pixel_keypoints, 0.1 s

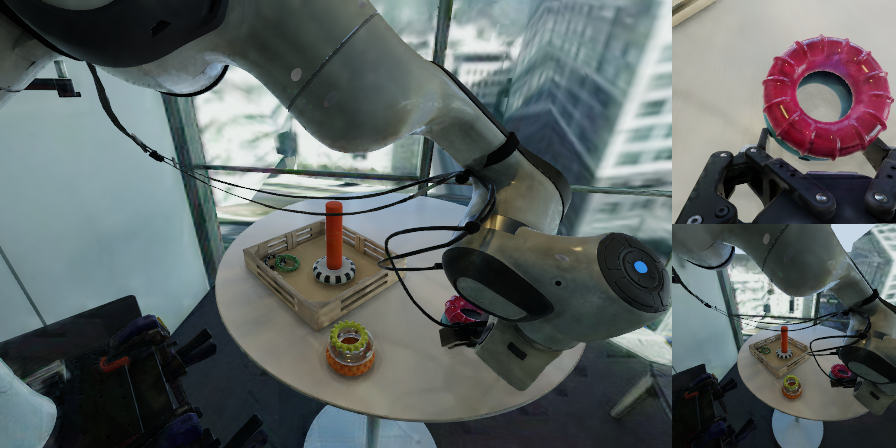R 243 209 564, -2 49 87, 100 -1 3, 86. Camera 489, 0 -88 -47

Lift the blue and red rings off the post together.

R673668530618685528663685523
